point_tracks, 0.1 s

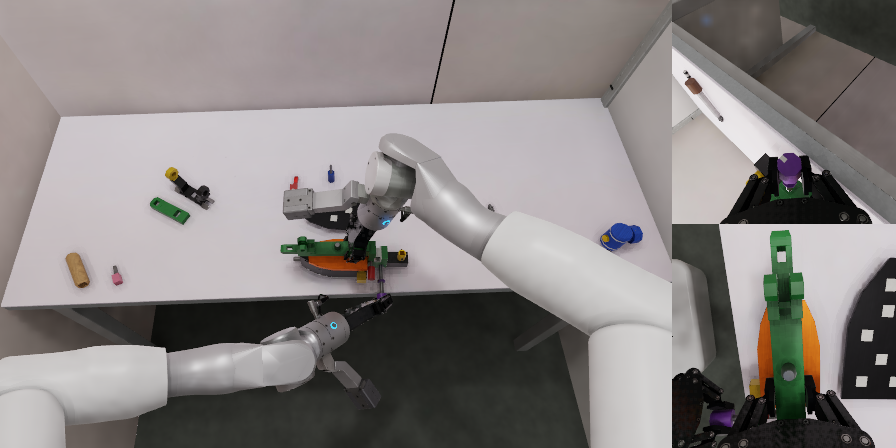R 24 46 862, -24 43 87, 0 -89 45, 26. L 89 147 875, 62 -20 76, -69 32 65, 20. Camera 867, -1 -47 -88
0: (367.7, 220.5, 0.757)
1: (349.0, 259.7, 0.852)
2: (348.8, 237.4, 0.872)
10: (344.4, 323.8, 0.784)
11: (374.7, 303.1, 0.888)
12: (390.4, 298.7, 0.862)

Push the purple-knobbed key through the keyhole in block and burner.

0: (367.7, 220.6, 0.758)
1: (348.9, 253.4, 0.857)
2: (348.8, 243.7, 0.866)
10: (344.1, 321.6, 0.785)
11: (377.9, 299.9, 0.883)
12: (385.7, 297.7, 0.870)
